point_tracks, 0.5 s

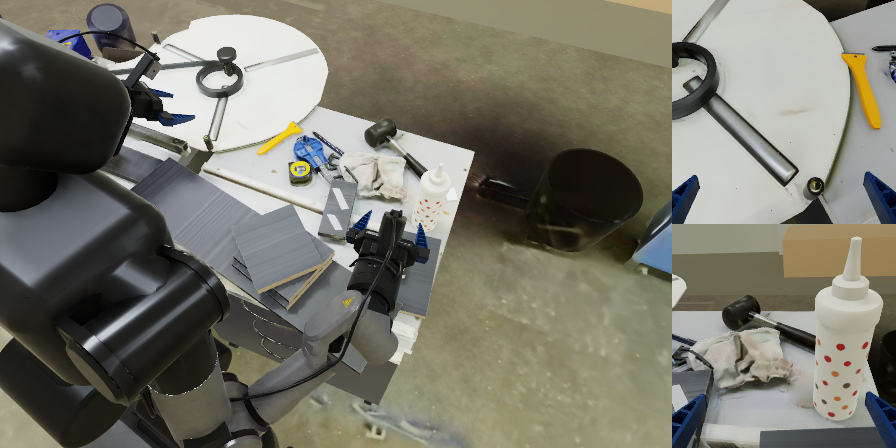R 121 -3 913, 28 -62 73, 96 26 -14, 101. L -393 -294 1099, 62 -14 78, 66 62 -42, 101. Camera 926, 0 -53 -85
0: (382.6, 262.0, 0.826)
1: (366.1, 214.9, 0.922)
2: (422.6, 230.0, 0.905)
10: (132.4, 102.9, 1.005)
11: (191.9, 119.1, 1.073)
12: (167.1, 94.7, 1.124)

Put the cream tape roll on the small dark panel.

0: (387.5, 273.4, 0.799)
1: (377.6, 238.7, 0.912)
2: (418.5, 251.4, 0.897)
